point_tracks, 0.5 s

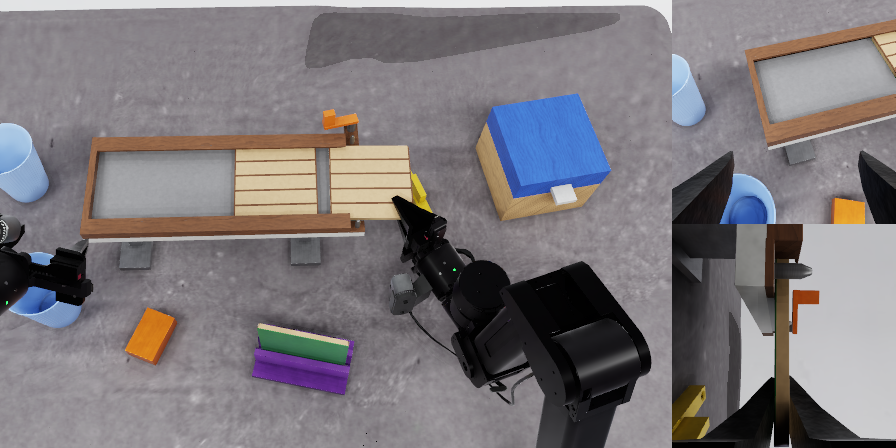R 89 -26 934, -51 -79 35, 3 -42 -91, 7. L -321 20 749, 15 -39 91, 97 22 -7, 72. Camera 928, 4 -43 -90
0: (448.6, 275.3, 0.892)
1: (398.9, 209.5, 0.946)
2: (401.2, 200.8, 0.922)
10: (-18.7, 293.9, 0.640)
11: (87.9, 250.9, 0.746)
12: (10.5, 232.6, 0.752)

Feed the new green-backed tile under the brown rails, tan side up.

0: (438.8, 275.5, 0.892)
1: (390.2, 208.4, 0.944)
2: (391.8, 201.9, 0.926)
10: (-18.6, 293.9, 0.640)
11: (87.9, 250.8, 0.746)
12: (10.4, 232.5, 0.752)
